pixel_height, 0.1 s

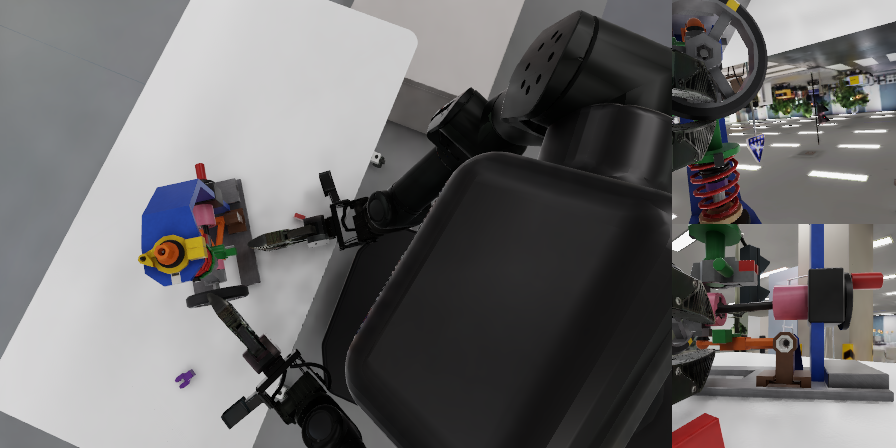R -179 898 113, -97 0 -22, 0 100 0, 25. L -234 808 2, -67 -7 74, 14 -99 4, 16. Camera 958, 0 98 18, 100 0 0

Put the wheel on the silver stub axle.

R254246060500500500501 L214296150500500500484
